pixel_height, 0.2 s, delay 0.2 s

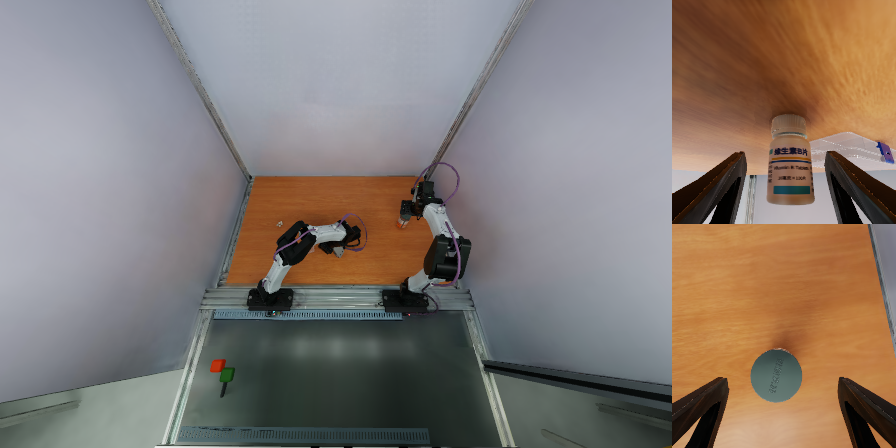R 370 812 554, 9 87 49, 99 -1 -16, 76. L -68 931 429, -51 81 30, -51 0 -86, 55. Camera 967, 0 86 50, 100 0 0

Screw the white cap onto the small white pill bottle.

R410210152500499502501 L323243037499499501499
